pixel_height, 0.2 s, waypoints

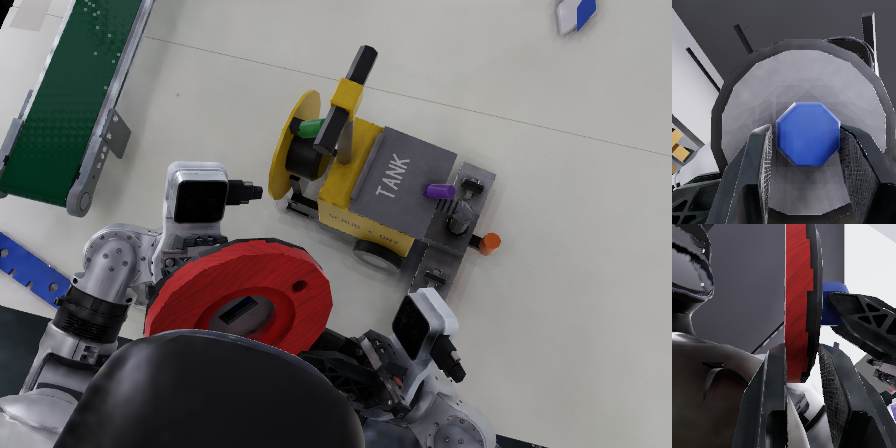R -23 475 42, -61 -76 20, -38 51 77, 16. L -76 439 84, 46 -82 -33, -89 -44 -15, 34. Camera 761, 0 96 28, 100 0 0

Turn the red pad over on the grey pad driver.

R304348284499500499485 L228283322500500500486
